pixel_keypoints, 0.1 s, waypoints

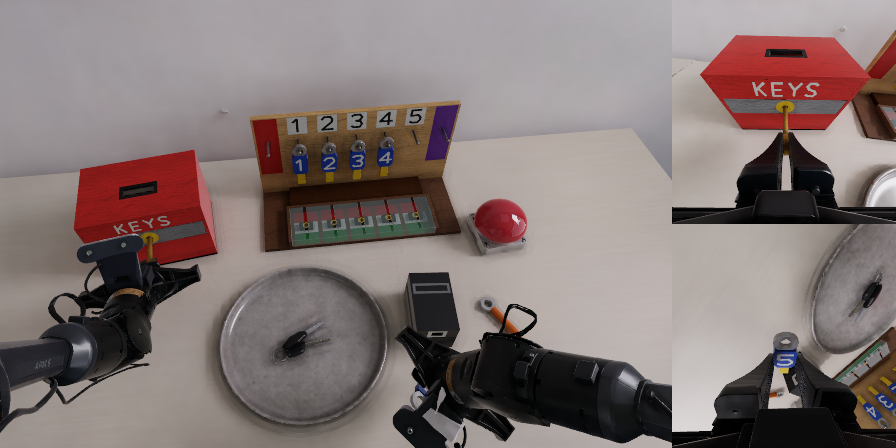R 131 211 617, -9 34 94, -71 -68 18, 28. L -292 68 728, -19 -30 94, 97 -23 12, 6. Camera 698, 0 -61 -79

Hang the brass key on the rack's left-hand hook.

R608706519571730511563709504 L299621494323566495310571496
